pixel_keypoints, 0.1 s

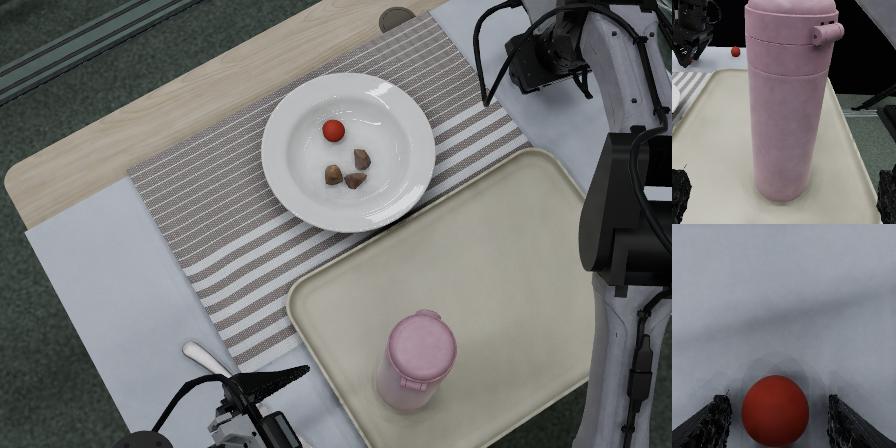R 251 -197 1083, -11 6 99, 94 -33 13, 49. L -13 184 814, 84 -43 34, 53 79 -32, 93. Camera 956, 0 -36 -93

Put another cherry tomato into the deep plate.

R730229500669279500721252500 L377872500519861499456709501
